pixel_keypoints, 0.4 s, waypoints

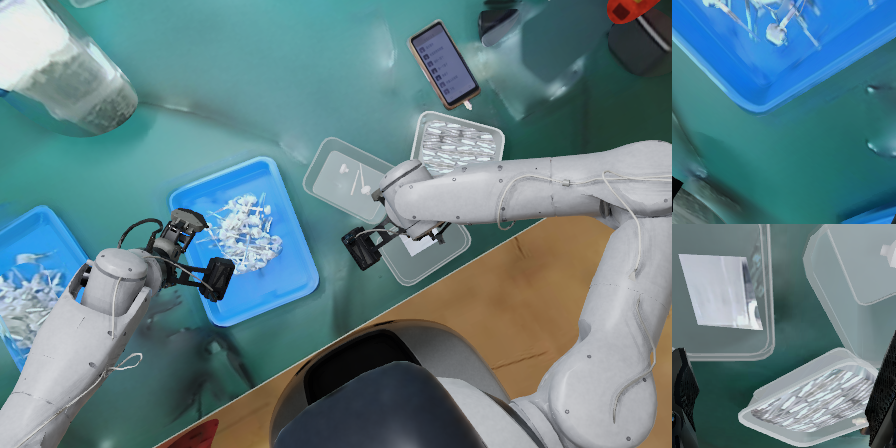R 118 -19 1271, 0 8 100, -56 -82 7, 96. L -268 42 1239, 22 -21 95, -37 89 28, 120. Camera 1360, 0 -10 -100

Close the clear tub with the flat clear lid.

R593504509606561507563467510 L319562500338588501362481499
